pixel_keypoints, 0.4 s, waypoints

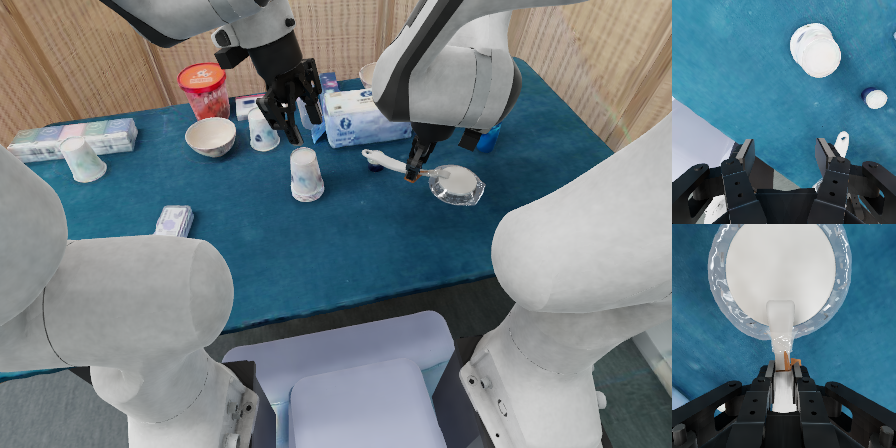R 150 -106 791, -11 55 82, -43 72 -54, 14. L -53 -167 703, 30 71 64, 48 -69 54, 55. Camera 664, -3 -63 -78

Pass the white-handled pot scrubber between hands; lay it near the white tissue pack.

R619337555600404540599413549 L396244436443332448413373443
